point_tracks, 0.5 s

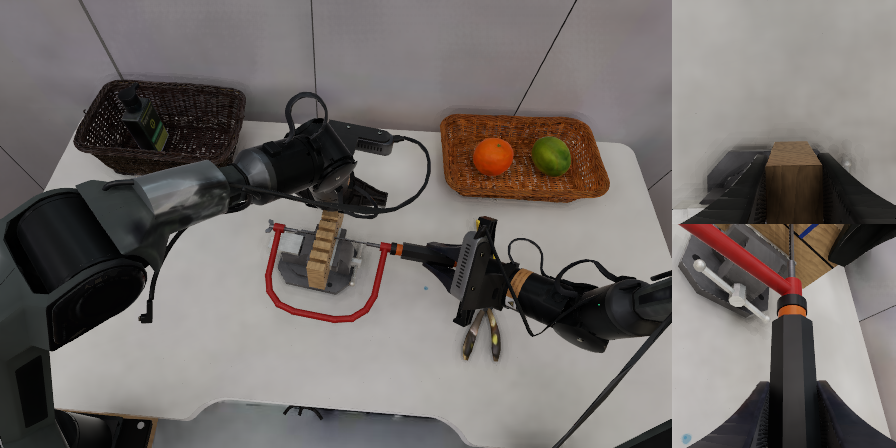R 153 50 660, -67 -29 68, 15 -95 -26, 24. L -1 -38 691, 7 18 98, 97 20 -10, 26. Camera 699, 0 -50 -86
0: (507.0, 286.2, 0.578)
1: (431.0, 269.3, 0.666)
2: (437.0, 242.8, 0.654)
10: (328.8, 180.1, 0.573)
11: (349.0, 203.6, 0.689)
12: (321.4, 198.1, 0.693)

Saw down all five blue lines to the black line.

0: (482.6, 286.8, 0.586)
1: (412.6, 263.7, 0.671)
2: (415.0, 251.8, 0.666)
10: (328.9, 180.1, 0.573)
11: (341.1, 202.0, 0.690)
12: (329.2, 199.7, 0.692)
